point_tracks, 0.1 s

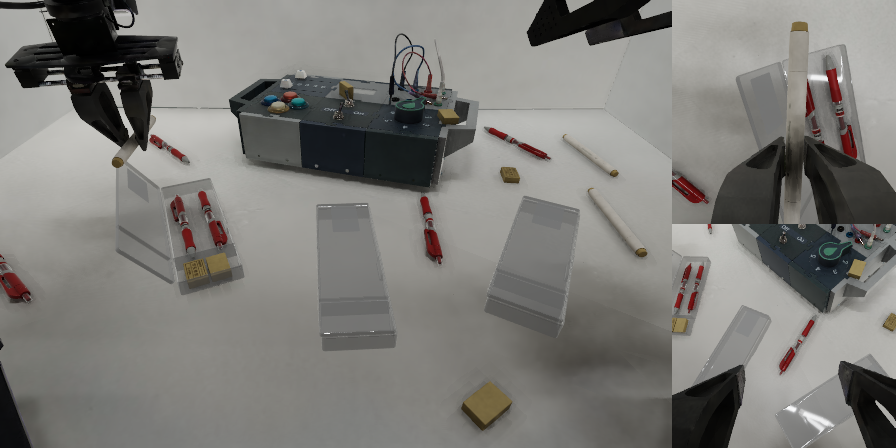R 174 -141 289, -41 21 89, 87 -22 45, 68. L -234 -101 457, 0 70 72, 99 -9 10, 10. Camera 312, 0 -81 -59
0: (826.0, -141.9, 0.182)
1: (537.8, 27.7, 0.269)
2: (610.9, 28.1, 0.309)
10: (84.5, 24.9, 0.371)
11: (145.2, 134.8, 0.458)
12: (117.5, 136.7, 0.455)

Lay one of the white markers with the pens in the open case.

0: (826.1, -142.2, 0.182)
1: (537.7, 27.2, 0.269)
2: (610.9, 27.7, 0.309)
10: (126.5, 49.2, 0.376)
11: (171.8, 152.8, 0.464)
12: (153.6, 154.8, 0.461)
